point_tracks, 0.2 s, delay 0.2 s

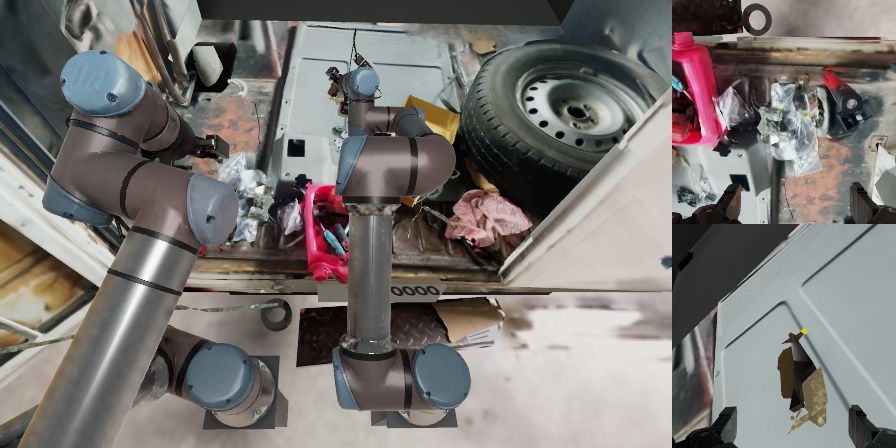R 18 -478 1271, -21 -30 93, 73 59 35, 88. L -274 -130 714, -2 9 100, -100 -2 -2, 87. Camera 930, 2 -53 -85
0: (349.5, 85.5, 1.160)
1: (329.8, 76.4, 1.252)
2: (352.0, 98.4, 1.290)
10: (170.8, 138.1, 0.595)
11: (169.5, 157.3, 0.713)
12: (224.4, 158.3, 0.715)

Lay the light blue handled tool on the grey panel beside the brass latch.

0: (350.0, 83.1, 1.147)
1: (330.0, 74.0, 1.240)
2: (352.5, 96.4, 1.278)
